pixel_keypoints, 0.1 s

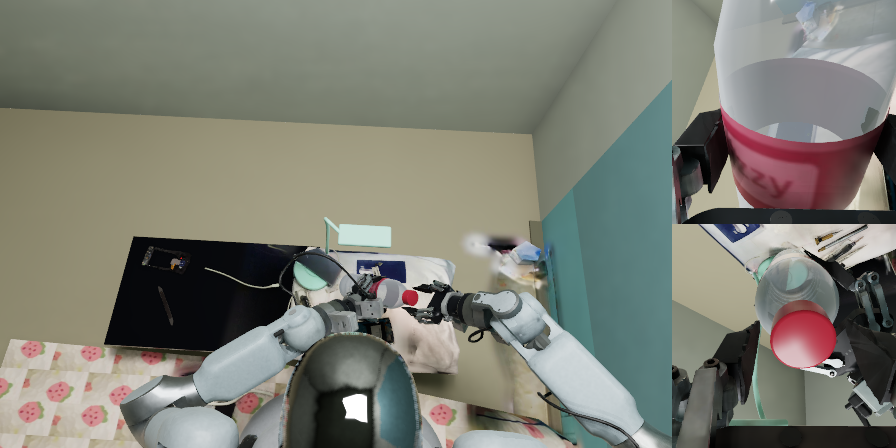R 181 182 1127, -57 0 82, -53 76 -37, 55. L 135 176 1220, 70 -19 69, 16 98 11, 73. Camera 1390, 0 -43 -90

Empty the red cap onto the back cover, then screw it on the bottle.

R611621500582590501566632499 L520621500552613498549585502
